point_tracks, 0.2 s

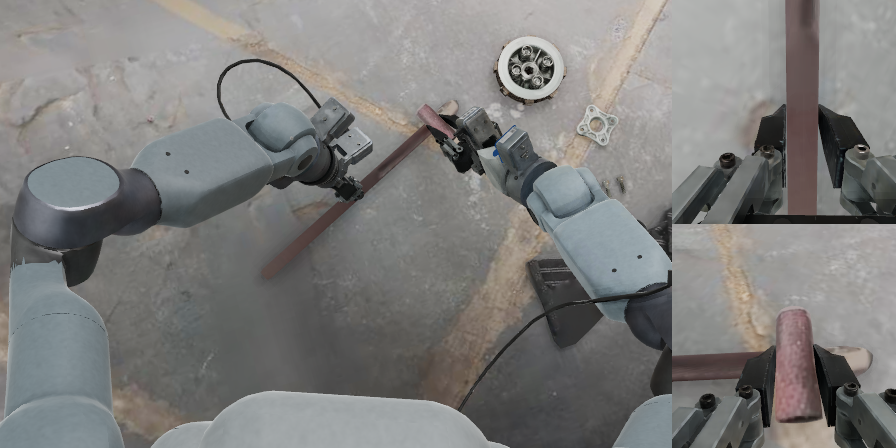R 164 -164 1467, -52 -45 73, 75 -65 14, 26. L 32 -52 1468, 36 20 91, 65 64 -40, 20. Camera 1442, 0 -20 -98
0: (484.1, 151.8, 1.380)
1: (426.5, 132.2, 1.464)
2: (447.1, 114.3, 1.470)
10: (328.6, 173.1, 1.358)
11: (364.1, 199.6, 1.459)
12: (347.9, 184.2, 1.476)

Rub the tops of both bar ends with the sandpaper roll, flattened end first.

0: (478.6, 159.0, 1.381)
1: (426.8, 134.6, 1.467)
2: (435.7, 126.7, 1.470)
10: (327.3, 173.9, 1.361)
11: (358.0, 196.6, 1.466)
12: (349.9, 188.8, 1.474)
